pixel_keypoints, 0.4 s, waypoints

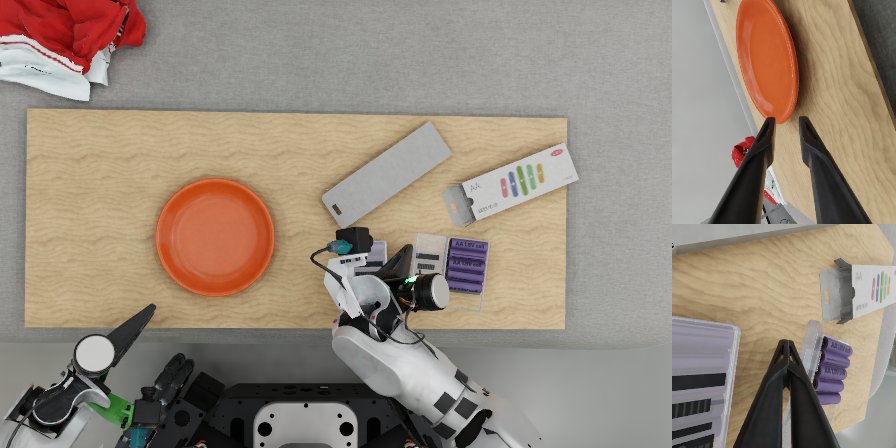R 88 33 793, 42 -56 71, 79 -16 -59, 0. L -228 115 754, 52 -61 59, -39 44 81, 18. Camera 830, 4 0 -100

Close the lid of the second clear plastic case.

R601671444594568462611566469 L236757499310649501314632496
